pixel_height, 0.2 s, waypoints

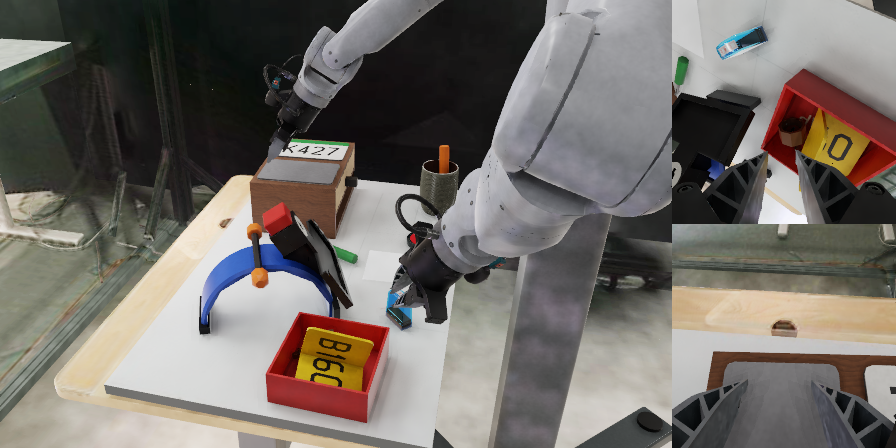R -133 525 1223, -51 85 8, 18 1 98, 45. L 78 528 721, -44 79 43, 5 50 -87, 20. Camera 680, 0 49 87, 100 0 0

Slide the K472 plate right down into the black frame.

R260159144501500500501 L386272175510490475501
